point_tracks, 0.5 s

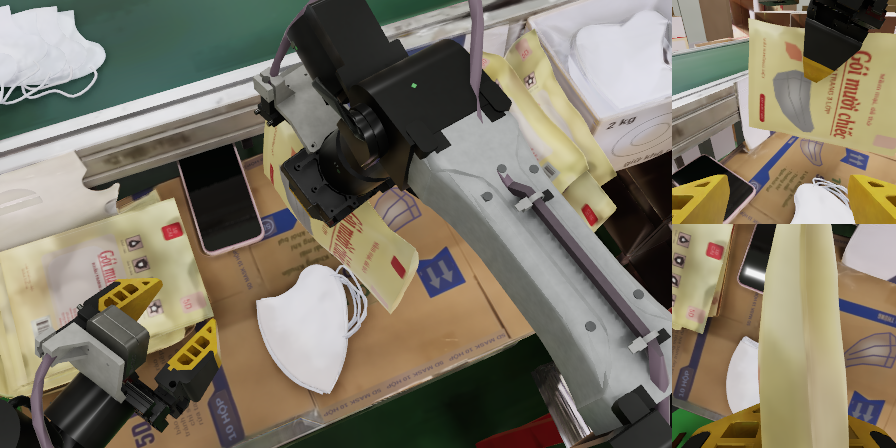R -14 -35 659, -31 19 93, 74 -57 36, 9. L -140 77 616, 57 -71 41, 82 52 -25, 60. Camera 806, 0 -42 -91
0: (365.2, 151.0, 0.548)
1: (309.2, 195.3, 0.654)
2: (332.2, 178.3, 0.665)
10: (80.4, 422.6, 0.567)
11: (213.1, 336.1, 0.606)
12: (144.2, 286.6, 0.626)

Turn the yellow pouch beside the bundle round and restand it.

0: (339.4, 162.0, 0.531)
1: (273.5, 210.2, 0.630)
2: (287.9, 192.5, 0.641)
10: (78.6, 417.7, 0.573)
11: (211.3, 334.0, 0.610)
12: (143.5, 282.3, 0.628)
